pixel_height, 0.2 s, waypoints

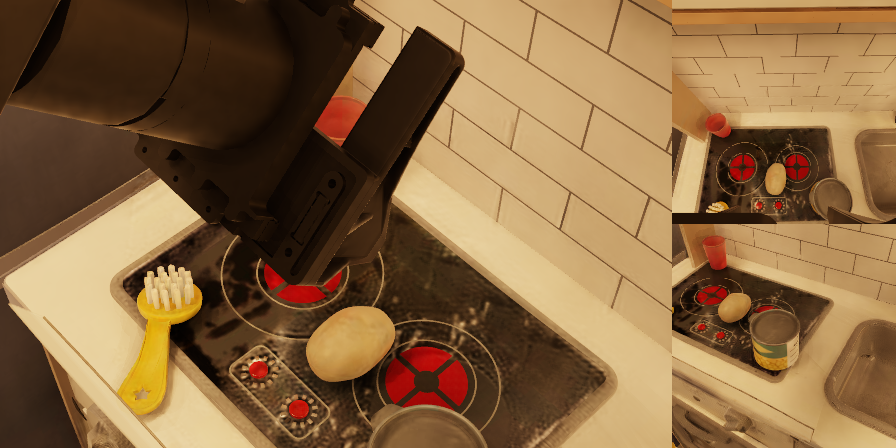R -14 351 305, 53 70 48, 67 0 -74, 74. Camera 556, 0 77 64, 100 0 0

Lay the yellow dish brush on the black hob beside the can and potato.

R285206195500495500500
